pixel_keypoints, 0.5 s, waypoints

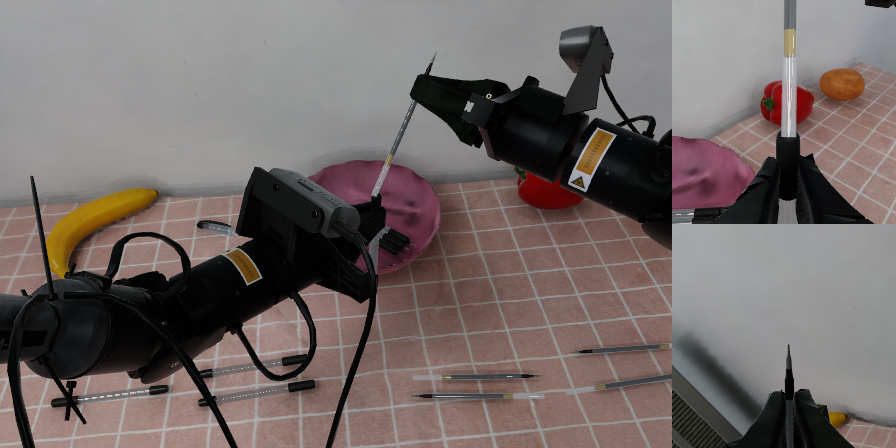R 83 -116 489, -77 -46 44, 51 -4 86, 4. L 32 -6 533, 75 -37 54, 66 44 -61, 8. Camera 557, -7 -70 -71

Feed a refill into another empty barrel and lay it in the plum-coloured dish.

R726386512593305518601309510 L429569500541497505526484495
